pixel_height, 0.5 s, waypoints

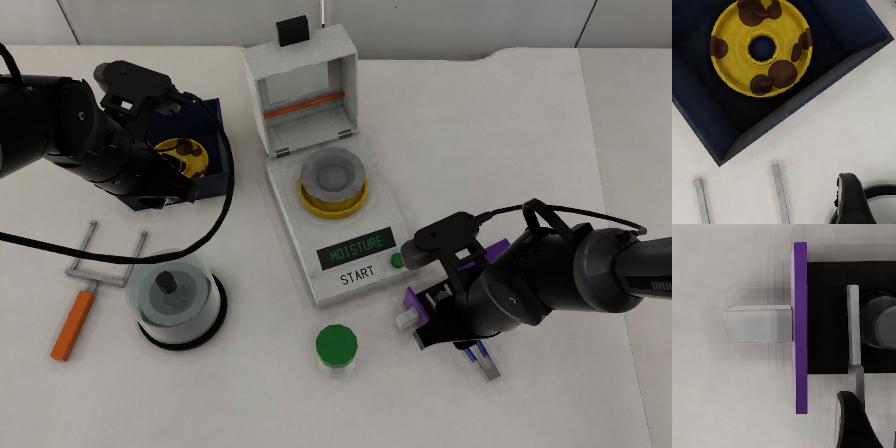R 139 673 244, -8 99 13, 89 2 45, 24. L -194 571 367, 13 94 32, 92 0 -39, 31. Camera 713, 0 87 49, 100 0 0

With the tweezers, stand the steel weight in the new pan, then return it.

R472339044500500500498 L159184142500500500501
